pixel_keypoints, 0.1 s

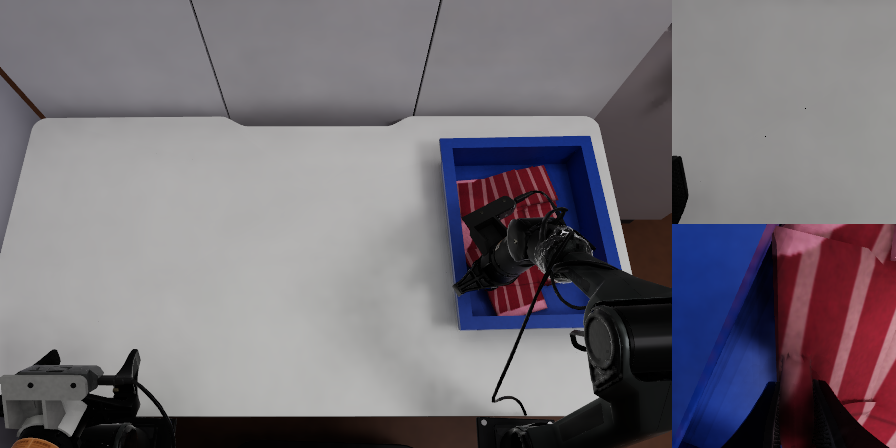R 263 93 933, -5 33 94, 88 -43 20, 12. L -316 178 685, 2 -51 86, 100 0 -2, 100. Camera 951, 0 -38 -93

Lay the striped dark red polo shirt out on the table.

R681549435652573449661562446 L214823500
